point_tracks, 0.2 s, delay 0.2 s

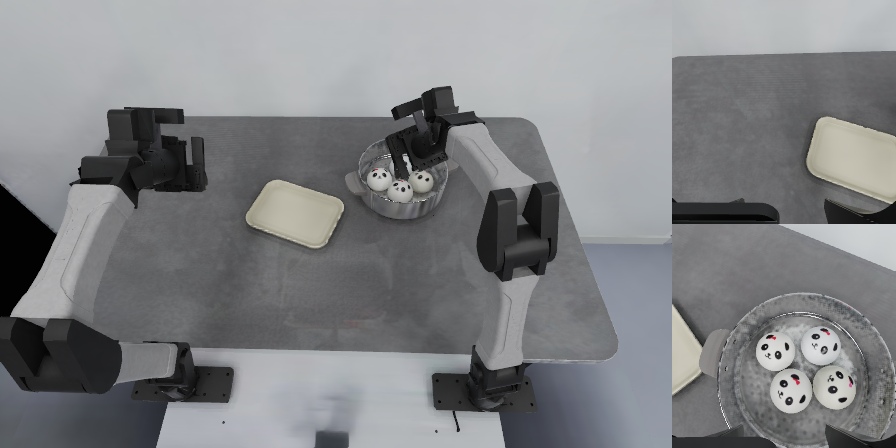R 183 -130 958, -28 2 96, 88 -39 27, 74. L -306 -86 802, 5 -25 97, 100 4 -4, 74. Camera 866, -2 -57 -82
0: (436.8, 162.4, 0.843)
1: (394.8, 177.8, 0.946)
2: (426.8, 164.4, 0.971)
10: (158.0, 191.9, 0.686)
11: (209.4, 182.6, 0.800)
12: (164.3, 181.0, 0.804)

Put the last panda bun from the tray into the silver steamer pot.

0: (443.8, 166.0, 0.822)
1: (401.0, 180.6, 0.927)
2: (434.4, 167.5, 0.949)
10: (158.0, 191.9, 0.686)
11: (209.4, 182.7, 0.800)
12: (164.3, 181.0, 0.804)
